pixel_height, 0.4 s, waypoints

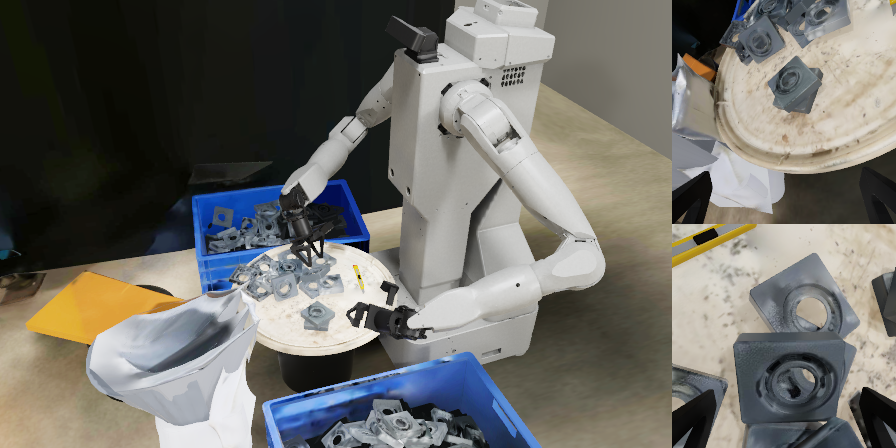R -71 1267 1645, 36 83 -41, -40 -26 -88, 89. L 72 1190 1281, -56 50 66, 79 56 25, 89. Camera 1352, 0 56 83, 100 0 0

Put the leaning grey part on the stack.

R317268061504501499501 L362317163500500500500
